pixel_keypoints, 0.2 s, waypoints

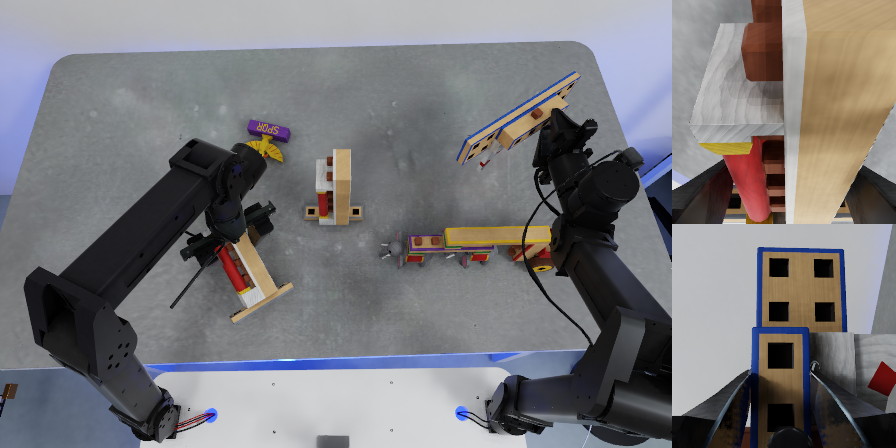R 368 -180 731, -8 -91 40, 1 40 91, 31. L -181 52 777, -6 53 85, 81 -47 35, 61. Camera 847, 0 -41 -91

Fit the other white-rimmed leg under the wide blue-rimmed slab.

R734434500716338520711349481 L407504480418537482398550500
